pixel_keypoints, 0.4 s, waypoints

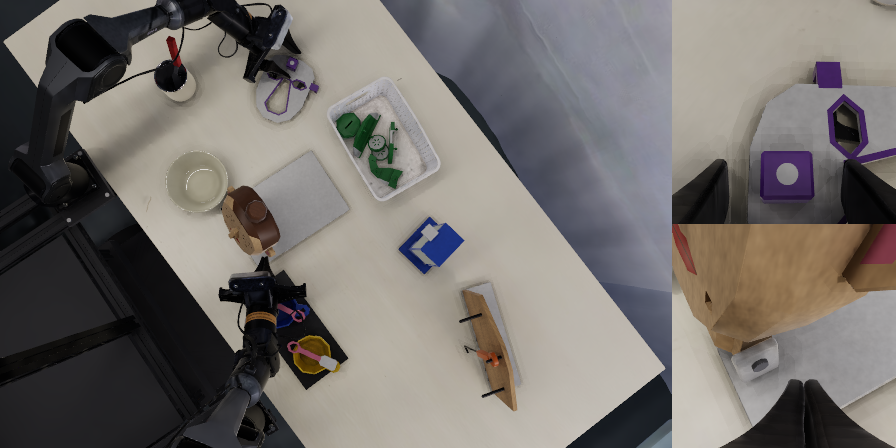R -141 80 1105, -4 -70 71, 100 -6 0, 0. L -98 -338 1163, 63 32 71, -38 92 -7, 49. Camera 1175, 0 -4 -100

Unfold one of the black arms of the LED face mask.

R426633500424561500434560500 L412212500447283501462235501
